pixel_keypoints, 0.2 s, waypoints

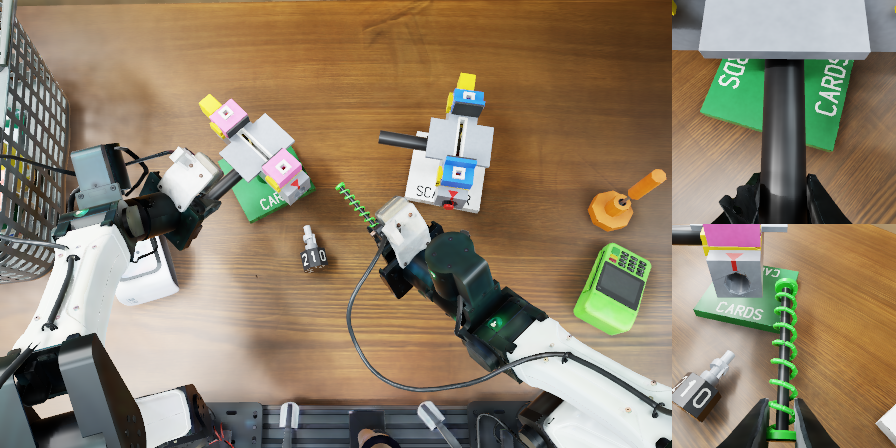R 62 9 816, -56 -48 67, 74 -66 15, 14. L -195 -36 866, 47 -22 85, 71 67 -22, 20. Camera 906, -1 -30 -95

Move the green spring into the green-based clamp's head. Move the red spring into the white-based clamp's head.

R591567514527522517535508515 L321498495385480499369460497
